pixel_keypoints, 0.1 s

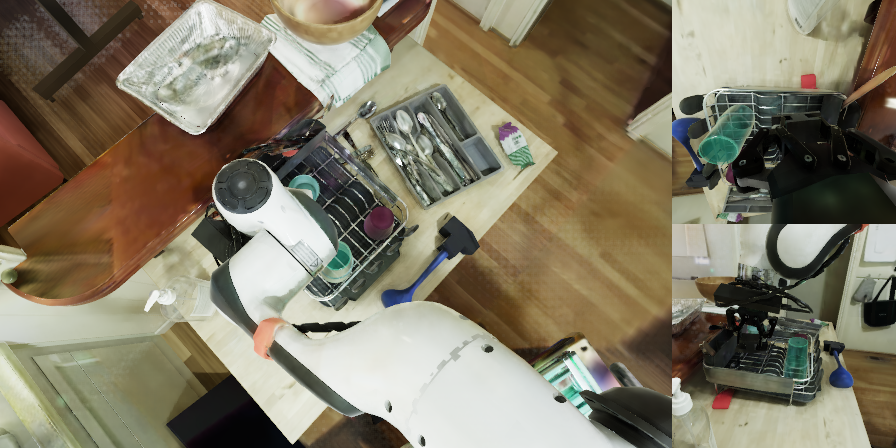R -142 7 735, -10 15 98, -73 -68 3, 56. Camera 915, 0 -26 -97

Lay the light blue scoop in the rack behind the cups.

R424491574434511563423495561
